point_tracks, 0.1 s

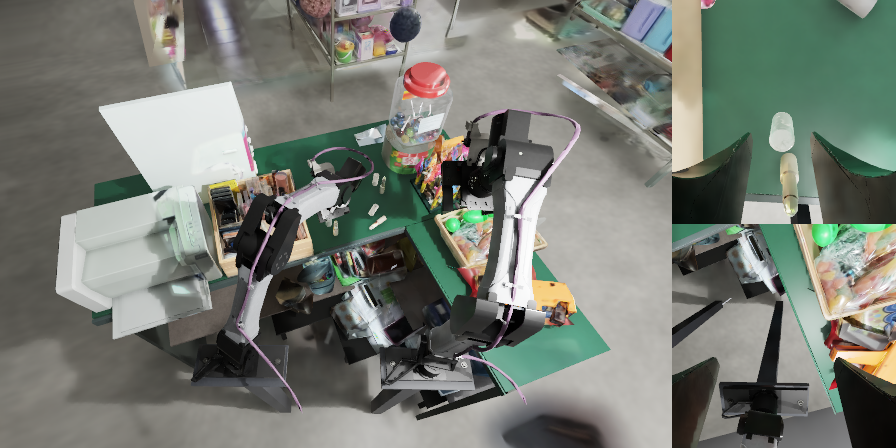R 280 -34 767, -2 10 99, 100 2 2, 87. L -23 -29 1066, -23 3 97, 92 -33 23, 43. Camera 937, 2 -54 -84
0: (488.6, 199.2, 0.648)
1: (439.4, 208.0, 0.766)
2: (487.8, 208.8, 0.768)
10: (337.6, 211.8, 0.949)
11: (337.9, 211.1, 1.073)
12: (318.7, 217.8, 1.058)

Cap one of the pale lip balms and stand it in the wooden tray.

0: (488.6, 199.1, 0.648)
1: (439.4, 207.9, 0.766)
2: (487.8, 208.8, 0.768)
10: (337.5, 214.3, 0.959)
11: (337.7, 213.6, 1.083)
12: (318.9, 220.1, 1.068)
